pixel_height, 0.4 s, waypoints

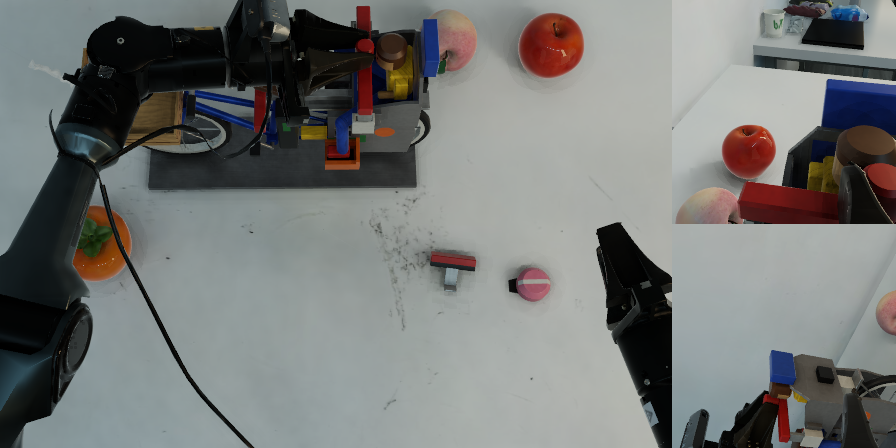R 245 691 230, -22 14 97, 29 95 -7, 31. L 21 693 431, 97 19 17, 18 -1 -98, 17. Camera 934, 0 94 34, 100 0 0

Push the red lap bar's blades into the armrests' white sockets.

R615247244500500500499 L357057227500499500486
